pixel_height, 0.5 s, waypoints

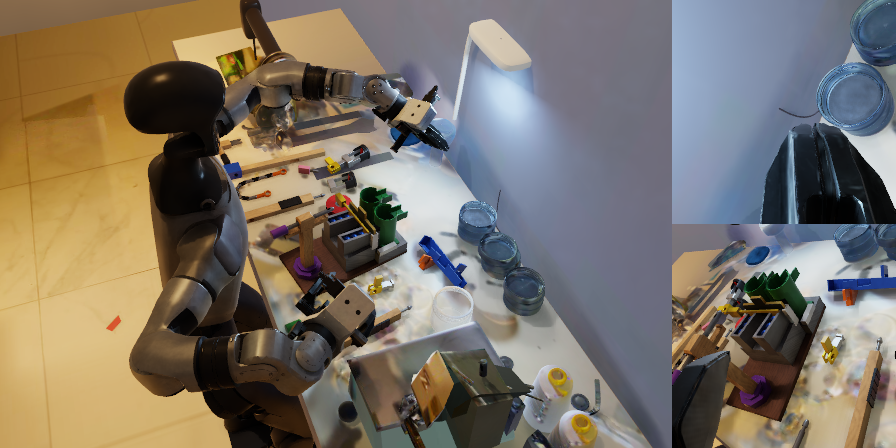R 23 787 563, 39 31 87, 74 46 -50, 72. L 204 828 935, 78 56 -28, -59 51 -63, 0. Camera 1028, 0 75 67, 100 0 0

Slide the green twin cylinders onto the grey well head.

R351295241500500500499 L421175121442480536500
